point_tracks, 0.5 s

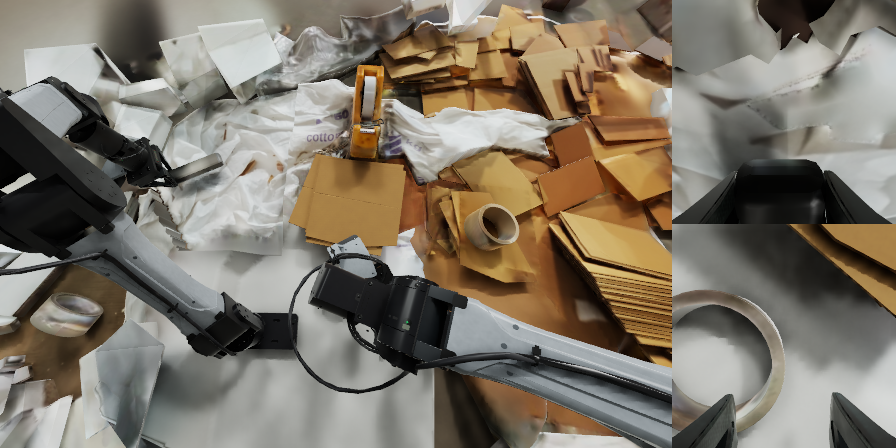R 46 122 480, -11 5 99, 88 -46 12, 46. L -426 -119 603, 13 26 96, -45 -84 29, 39. Camera 561, -1 -32 -95
0: (374.9, 300.2, 0.361)
1: (344.4, 292.1, 0.476)
2: (372.8, 276.0, 0.484)
10: (122.3, 151.5, 0.489)
11: (166.4, 168.6, 0.612)
12: (172.0, 186.8, 0.595)

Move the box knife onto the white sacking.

0: (375.0, 300.3, 0.362)
1: (344.9, 291.4, 0.477)
2: (372.9, 275.7, 0.484)
10: (116.7, 148.7, 0.484)
11: (163.6, 171.6, 0.602)
12: (165.8, 177.8, 0.596)
